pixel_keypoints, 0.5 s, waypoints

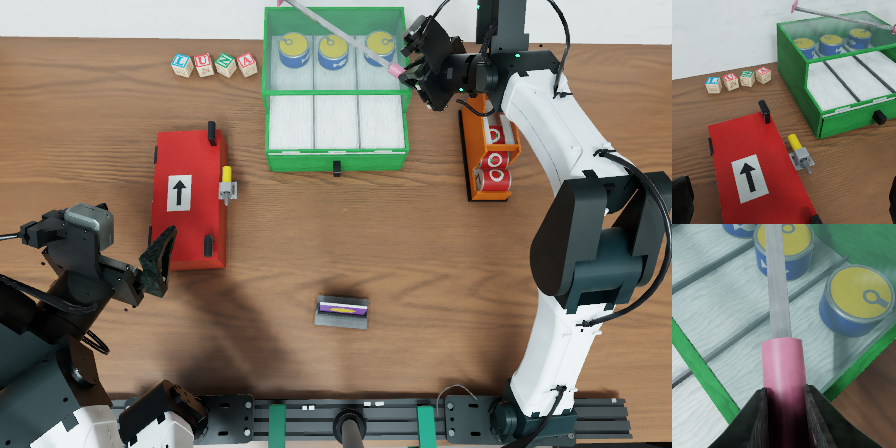R 124 -256 748, -61 -24 75, 58 -79 21, 19. L -253 0 548, 28 -73 62, 95 30 -9, 94. Camera 785, 3 -32 -95

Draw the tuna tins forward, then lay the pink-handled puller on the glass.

R628262468563267466569254460 L239620500
